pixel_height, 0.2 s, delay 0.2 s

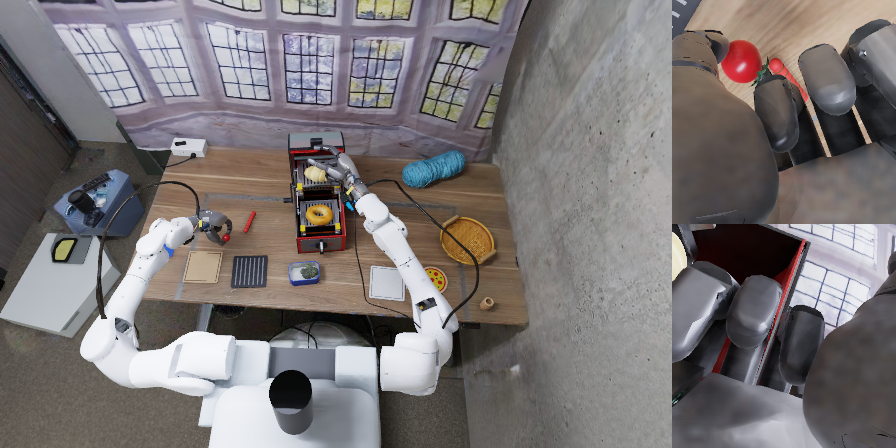R -50 955 819, -98 -4 20, -17 -37 -91, 71, tips -53 -125 238, -52 -212 238, -15 -137 142, 7 -135 145, 23 -142 130. L -370 1238 679, 8 99 -12, 9 12 99, 25, tips -35 148 229, -37 187 232, -12 139 145, 10 140 147, 28 145 133. Camera 1350, 2 86 52, 100 -2 0

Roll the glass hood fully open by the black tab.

R323171391497500499499t500500500i500500500 L234242116497511499475i500500500
